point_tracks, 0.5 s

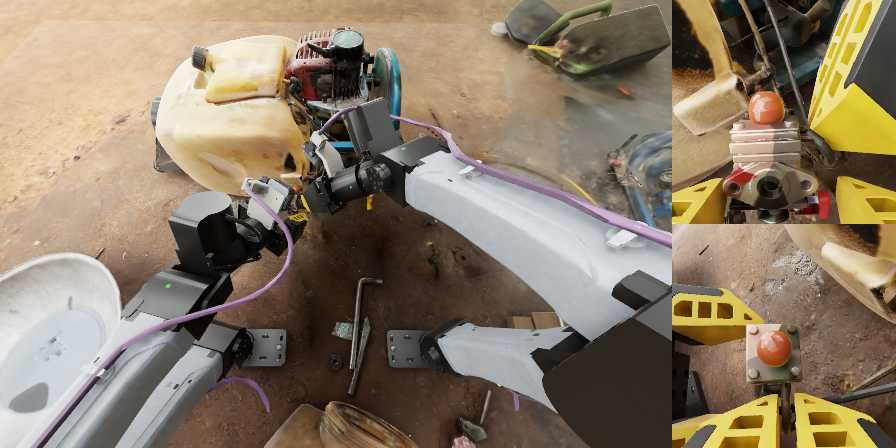R -56 -49 451, -79 19 58, 48 -41 78, 4. L -97 -30 459, 47 -49 74, 83 53 -17, 52. Camera 557, 0 -39 -92
0: (358.3, 182.0, 0.381)
1: (305.1, 201.9, 0.442)
2: (311.7, 198.1, 0.460)
10: (244.6, 241.2, 0.370)
11: (303.0, 218.9, 0.453)
12: (275.6, 200.8, 0.465)

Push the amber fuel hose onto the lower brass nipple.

0: (359.6, 183.6, 0.382)
1: (306.5, 202.6, 0.444)
2: (312.0, 199.3, 0.459)
10: (243.4, 240.5, 0.373)
11: (300.3, 217.8, 0.456)
12: (277.4, 202.2, 0.467)
